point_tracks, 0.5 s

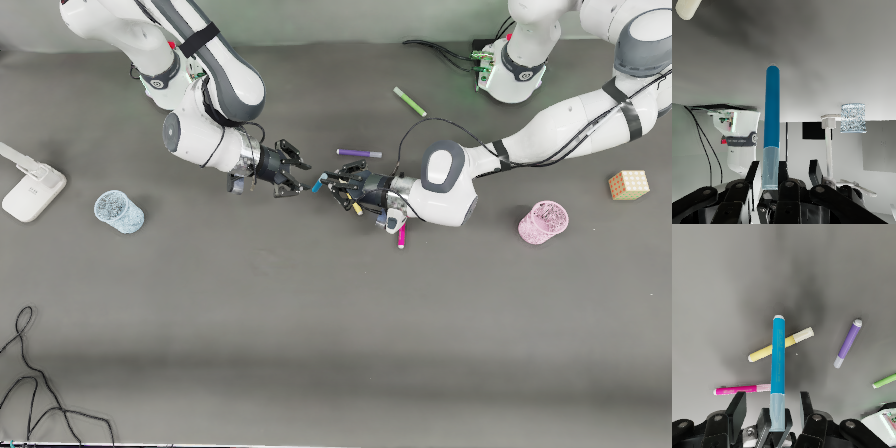R -74 -117 994, 66 14 74, -1 -98 19, 46. L -21 -113 996, -87 -25 43, -39 88 -27, 16. Camera 1057, -4 -34 -94
0: (268.2, 164.6, 0.905)
1: (306.1, 189.6, 0.987)
2: (306.2, 164.1, 1.000)
10: (371.3, 188.8, 0.944)
11: (324.6, 184.8, 0.991)
12: (330.4, 172.3, 1.001)

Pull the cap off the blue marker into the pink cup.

0: (268.3, 164.3, 0.909)
1: (305.9, 189.2, 0.992)
2: (306.0, 163.7, 1.004)
10: (371.3, 188.8, 0.944)
11: (325.9, 182.1, 0.994)
12: (329.1, 175.1, 0.999)
